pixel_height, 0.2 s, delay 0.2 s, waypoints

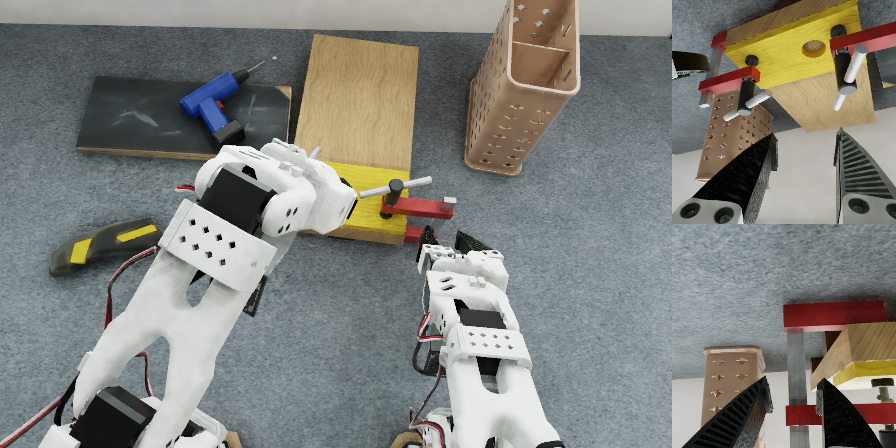R 129 494 207, 10 69 72, -99 4 10, 23. L 4 384 216, 30 81 50, -87 1 50, 30. Camera 560, 5 91 42, 100 -5 0

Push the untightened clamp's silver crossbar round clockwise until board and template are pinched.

R462243078500509500509 L317180176500501500499
